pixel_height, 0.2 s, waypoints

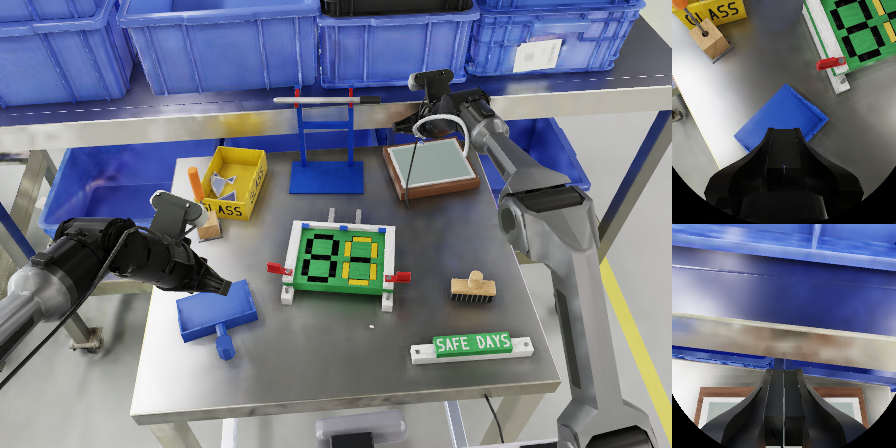R 164 675 861, -13 70 70, 98 -1 20, 0. L -203 628 464, 22 86 46, 90 0 -43, 0. Camera 736, -1 75 67, 100 2 0

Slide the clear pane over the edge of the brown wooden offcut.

R421133045499500501500 L203275108
